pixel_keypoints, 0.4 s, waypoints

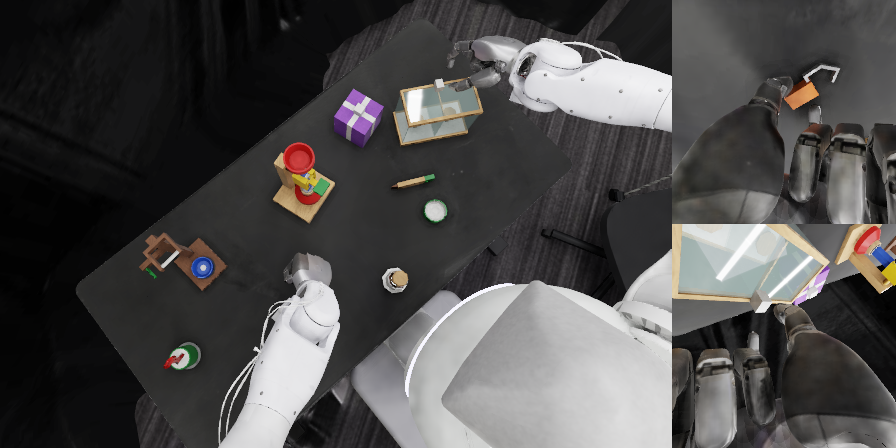R 268 -338 904, -50 18 85, 2 98 -20, 38, tips -48 -73 200, -46 -120 199, -22 -77 98, -3 -78 93, 16 -85 82. L -73 131 966, -35 20 92, -6 -98 19, 38, tips -51 69 198, -50 114 197, -28 75 100, -8 77 94, 9 86 86. Camera 996, 0 -19 -98

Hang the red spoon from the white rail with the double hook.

R660236501615261501617299500t500500500i500500500r500500500 L487572511471571507472588513t505509497i503491497r500500500
